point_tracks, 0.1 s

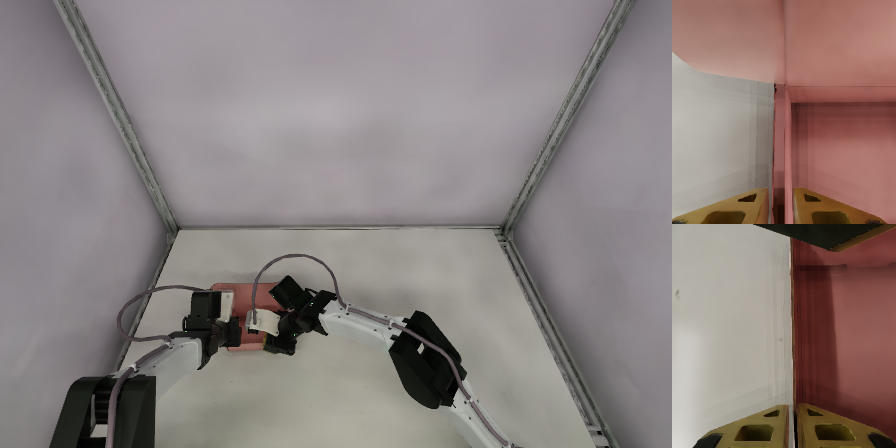R -176 305 858, -65 56 51, -2 -69 73, 1. L -276 267 871, -2 15 99, 100 -1 3, 9. Camera 861, 1 -70 -71
0: (294.6, 324.5, 0.796)
1: (266.4, 347.8, 0.850)
2: (267.4, 339.9, 0.866)
10: (213.3, 335.7, 0.752)
11: (234.6, 327.3, 0.871)
12: (223.2, 327.6, 0.871)

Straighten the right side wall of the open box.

0: (294.6, 324.5, 0.796)
1: (266.4, 347.6, 0.851)
2: (267.4, 340.1, 0.865)
10: (211.0, 332.9, 0.744)
11: (232.9, 324.3, 0.863)
12: (222.2, 324.4, 0.863)
